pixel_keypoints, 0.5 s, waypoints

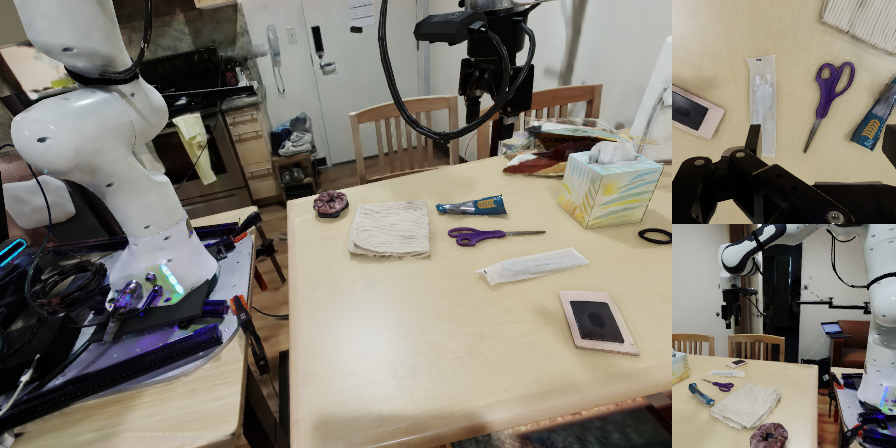R 248 -152 536, 16 83 54, -18 -51 84, 88. Camera 471, -17 -83 -53

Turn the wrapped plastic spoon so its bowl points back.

R658242502672378497633351505
